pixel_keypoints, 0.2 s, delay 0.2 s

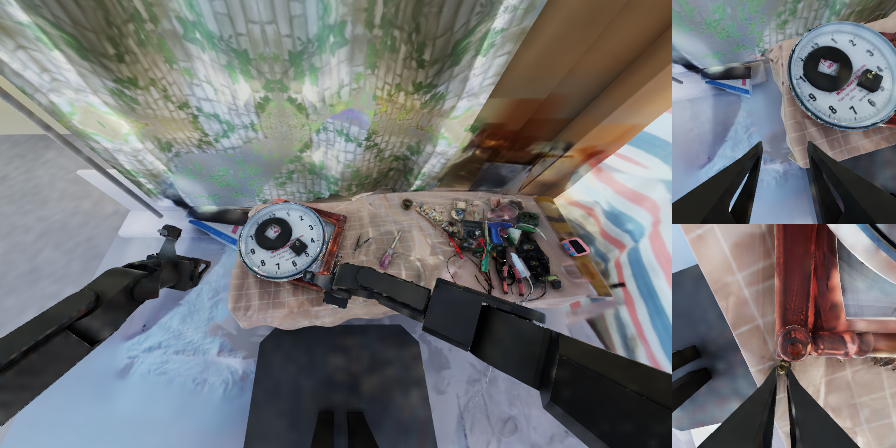R -8 217 667, -20 47 86, 27 -81 52, 10. L -358 102 551, 10 -5 99, 98 16 -9, 51. Base. Camera 700, 1 -51 -86

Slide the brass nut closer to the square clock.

R505590493496608498498598491 L319579500376562500349555501 B500500500
